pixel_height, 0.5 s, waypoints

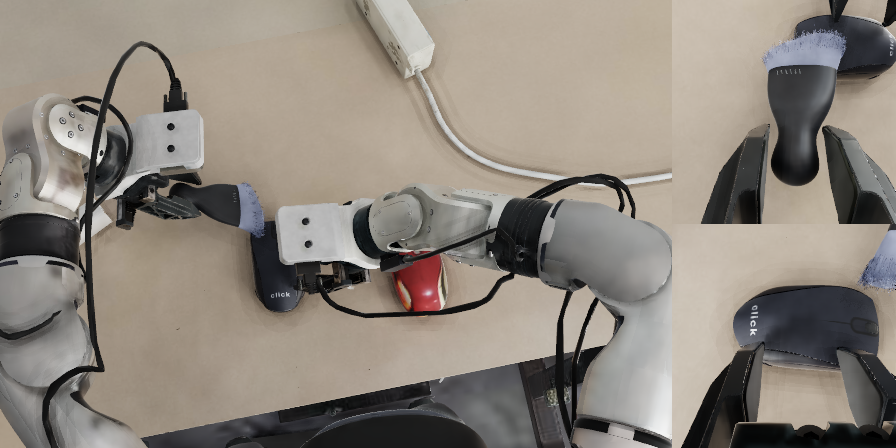R -34 894 195, -62 78 -8, -14 -1 99, 40. L -138 850 251, 55 83 -4, 5 -8 -100, 28. Camera 934, 0 97 25, 100 0 0

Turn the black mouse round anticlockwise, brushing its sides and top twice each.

R294265048498502501502 L190197087499501500472
